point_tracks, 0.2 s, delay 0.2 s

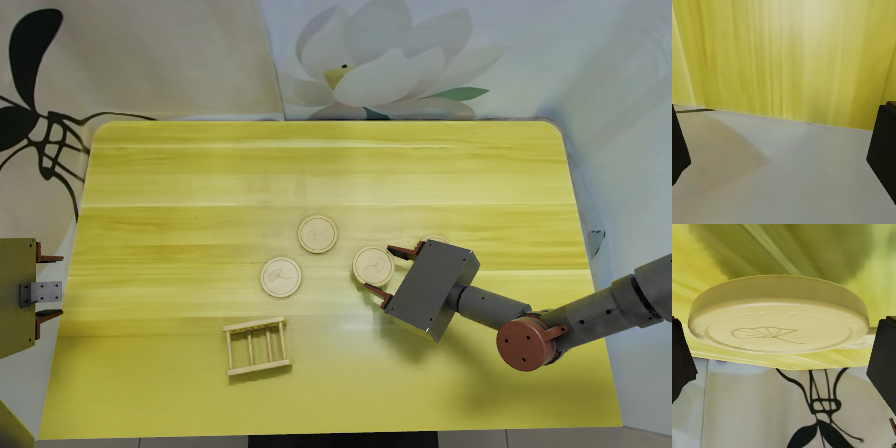R 85 82 730, -66 -19 73, -54 79 -28, 72. L -425 92 616, -4 3 100, 1 100 -3, 72. Camera 771, 3 -31 -95
0: (442.0, 291.7, 0.643)
1: (397.6, 249.4, 0.743)
2: (370.9, 292.5, 0.717)
10: (-16.3, 298.6, 0.496)
11: (48.9, 317.5, 0.614)
12: (49.3, 255.2, 0.617)

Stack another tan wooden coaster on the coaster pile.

0: (461.0, 287.5, 0.619)
1: (411.0, 246.5, 0.717)
2: (387.0, 285.6, 0.695)
10: (-16.7, 298.8, 0.496)
11: (48.7, 317.5, 0.614)
12: (49.0, 255.2, 0.617)
